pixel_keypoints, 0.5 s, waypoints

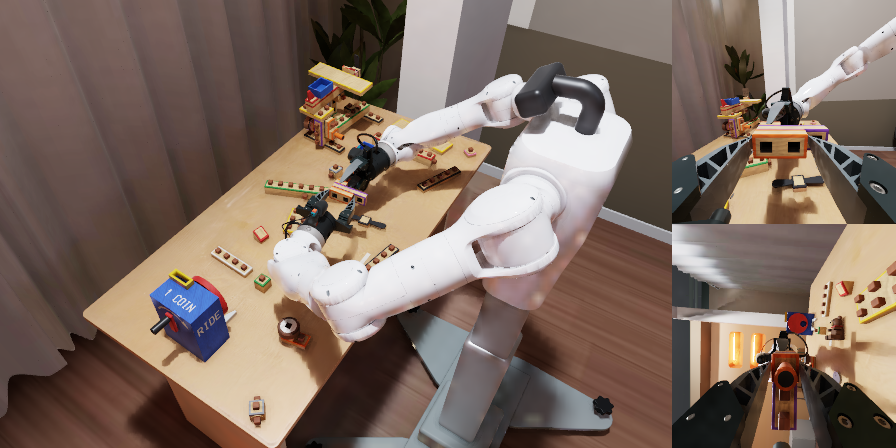R 18 -103 1330, -67 52 -52, -4 67 74, 30. L 10 -69 1296, 44 -65 62, 90 35 -28, 63. Camera 1036, 0 -70 -71

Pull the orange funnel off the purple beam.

R536407503508433512507442495 L482505500510464505497456496
